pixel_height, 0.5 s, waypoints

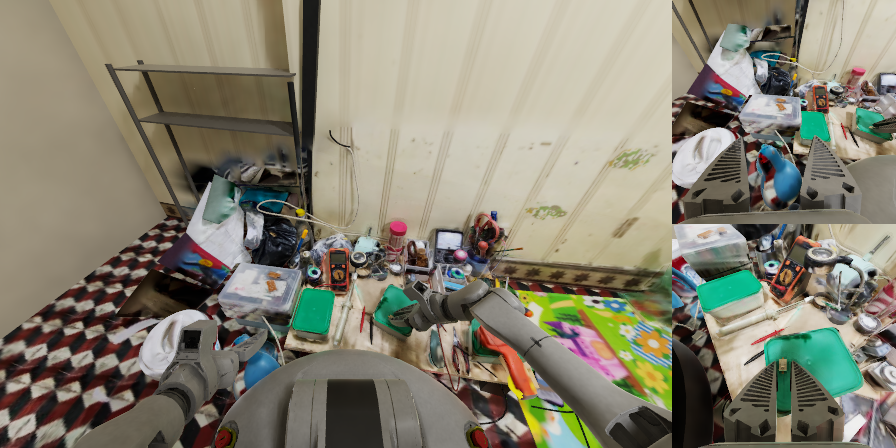R 201 781 456, -41 84 37, 67 0 74, 24. L -241 584 299, 1 63 77, 100 1 -2, 119. Base. Camera 856, 0 63 78, 100 0 0

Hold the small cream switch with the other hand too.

R395318075500499500488 B500500499
